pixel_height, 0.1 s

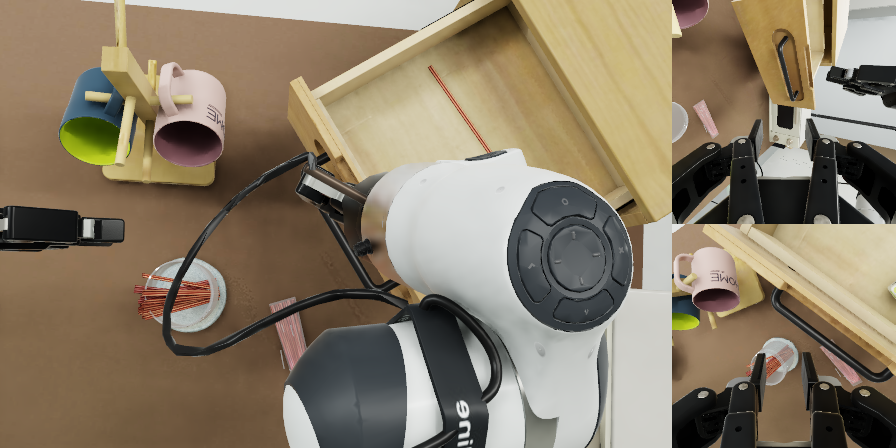R 59 636 79, -24 95 20, 86 31 -41, 29. L -158 646 52, 90 43 1, 43 -90 0, 44. Camera 1010, 9 99 10, 100 -9 0

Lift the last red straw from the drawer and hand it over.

R378182377502490493501 L107235365499500500501
